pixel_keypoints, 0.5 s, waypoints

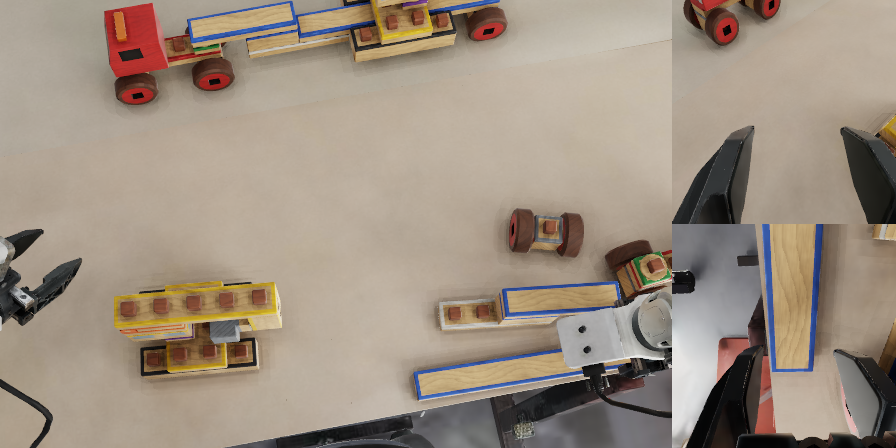R 312 135 889, 1 33 95, -15 -93 32, 42. L -293 28 844, 49 -51 71, 82 54 -18, 49. Camera 929, 0 -32 -95

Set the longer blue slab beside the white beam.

R821658517786730516772654514 L134642500247570500193511501
